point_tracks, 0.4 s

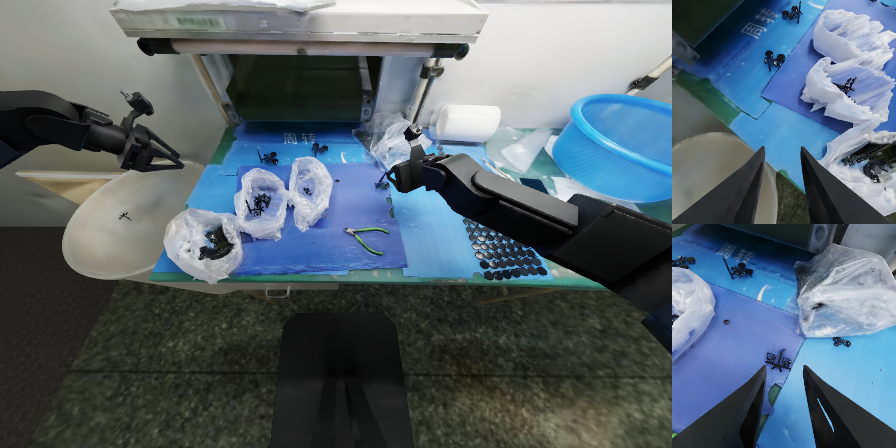R 166 -140 520, -33 -24 91, 89 -40 21, 41. L -391 -157 459, 46 11 88, 59 71 -39, 39. Base. Camera 469, 0 -49 -87
0: (430.0, 173.1, 0.411)
1: (386.8, 177.1, 0.514)
2: (405.0, 169.6, 0.527)
10: (98.1, 133.7, 0.353)
11: (178.7, 167.0, 0.447)
12: (172.6, 153.0, 0.470)
base: (0.000, 0.000, 0.000)

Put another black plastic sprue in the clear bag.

0: (419.1, 173.9, 0.436)
1: (379.6, 177.3, 0.539)
2: (397.3, 170.0, 0.552)
10: (98.2, 133.7, 0.353)
11: (178.8, 167.0, 0.447)
12: (172.7, 152.9, 0.470)
